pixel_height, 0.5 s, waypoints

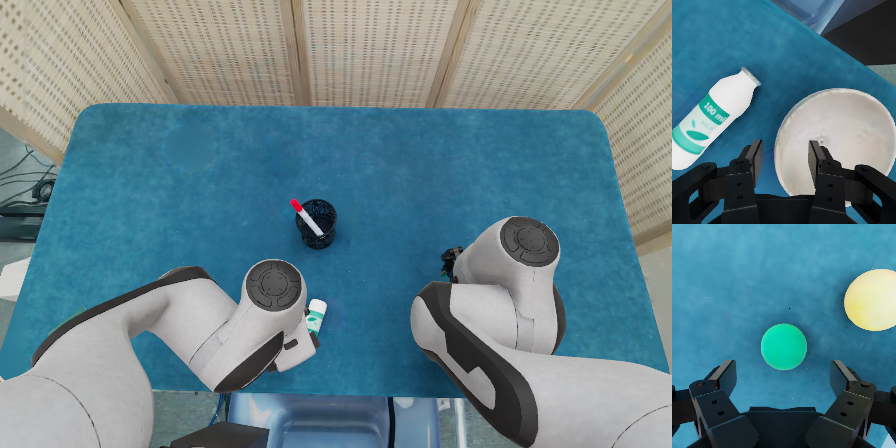R 226 774 147, -1 100 0, 24 0 -97, 76. L -128 800 78, -15 99 -7, -87 -16 -46, 38. Camera 876, -1 93 36, 100 1 0

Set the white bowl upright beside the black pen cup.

R453294102500500500499 L276329058501500500501
